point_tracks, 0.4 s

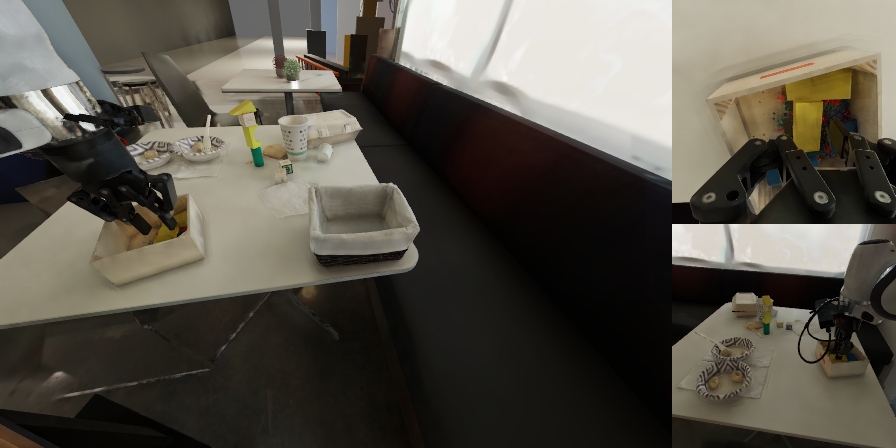R -327 2 391, 6 71 70, 97 -20 12, 42. Camera 329, 3 -72 -69
0: (103.3, 166.5, 0.307)
1: (139.3, 228.8, 0.388)
2: (175.3, 222.0, 0.395)

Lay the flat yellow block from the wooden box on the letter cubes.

0: (115.1, 175.1, 0.325)
1: (148.1, 232.6, 0.406)
2: (182.5, 225.5, 0.414)
